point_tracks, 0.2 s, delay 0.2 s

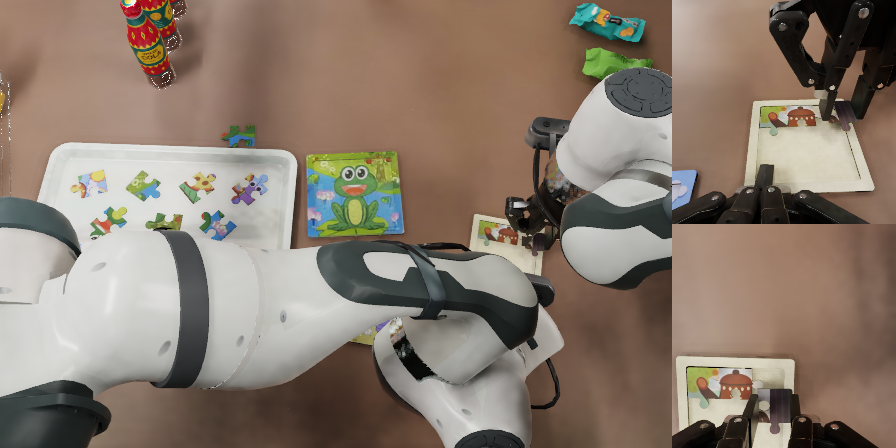R 298 22 898, 1 44 90, 98 17 -9, 27. L 213 75 890, 19 -41 89, 97 21 -12, 0. Camera 861, -1 -42 -91
0: (565.0, 200.6, 0.790)
1: (521.8, 236.0, 0.900)
2: (554.0, 241.6, 0.896)
10: (483.0, 320.6, 0.783)
11: (488.1, 276.9, 0.889)
12: (474.5, 273.9, 0.891)

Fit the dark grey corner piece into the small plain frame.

0: (559.0, 199.8, 0.801)
1: (526.6, 235.3, 0.911)
2: (540.1, 237.7, 0.909)
10: (479.1, 322.6, 0.786)
11: (484.1, 279.6, 0.893)
12: (470.3, 276.6, 0.895)
